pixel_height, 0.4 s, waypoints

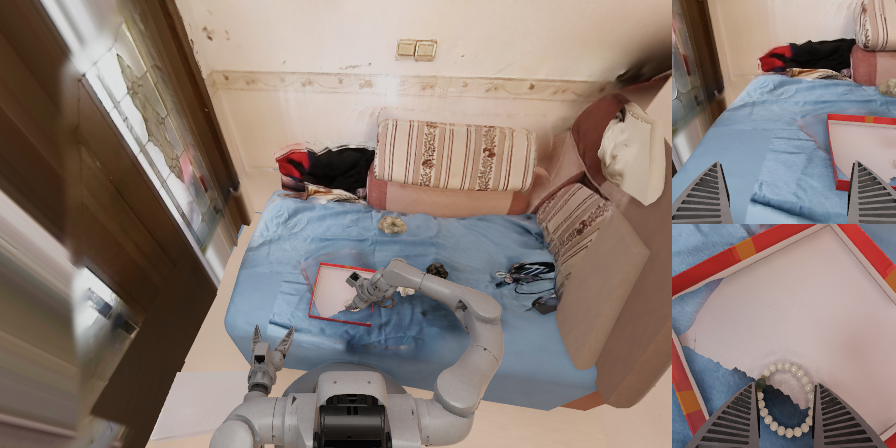R 53 1239 629, -28 93 24, 65 0 76, 54. L -236 1096 457, 1 38 93, 100 1 -2, 119. Camera 1273, -1 75 66, 100 2 0

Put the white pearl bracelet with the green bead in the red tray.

R352303029500500500515
